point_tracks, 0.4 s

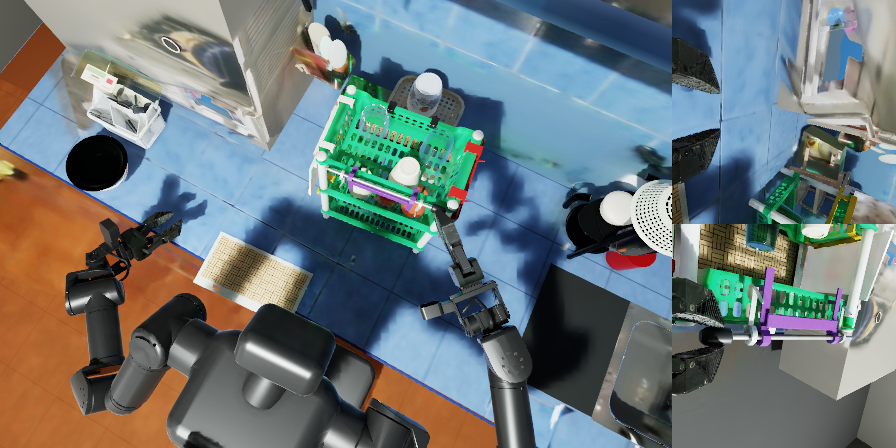R 229 -23 988, -39 -92 8, -10 -4 -99, 20. L -481 -18 1345, 63 -54 56, 77 52 -36, 38. Camera 1435, 0 -27 -96
0: (461.5, 263.6, 0.978)
1: (438.2, 214.0, 1.007)
2: (440.6, 212.8, 0.968)
10: (141.8, 240.5, 1.278)
11: (182.8, 223.2, 1.334)
12: (170.4, 213.2, 1.355)

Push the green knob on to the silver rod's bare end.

0: (461.4, 263.7, 0.978)
1: (438.7, 213.8, 0.997)
2: (439.9, 213.2, 0.978)
10: (132.7, 250.6, 1.302)
11: (165.5, 231.1, 1.394)
12: (149.0, 226.7, 1.404)
